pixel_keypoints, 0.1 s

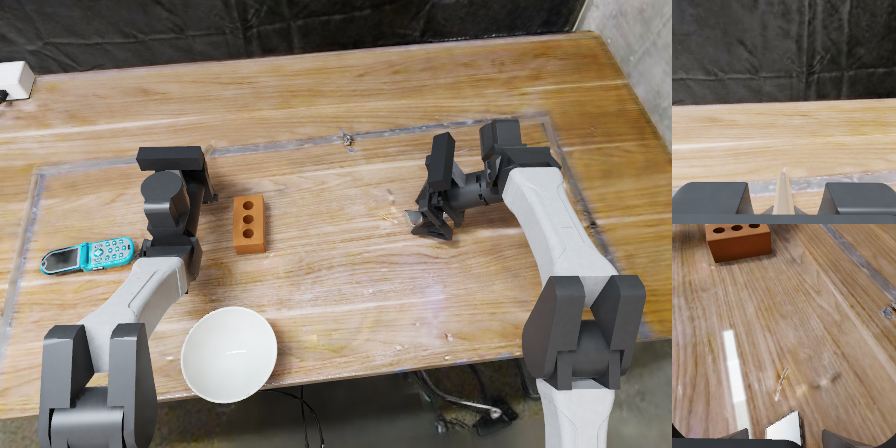R 153 -14 852, -77 16 62, 21 -86 47, 63. L -252 -105 866, -4 -79 61, 100 -2 3, 14. Camera 753, 0 -49 -87

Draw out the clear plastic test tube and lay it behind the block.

R644474505579519506584466503 L360503526378433530363433530
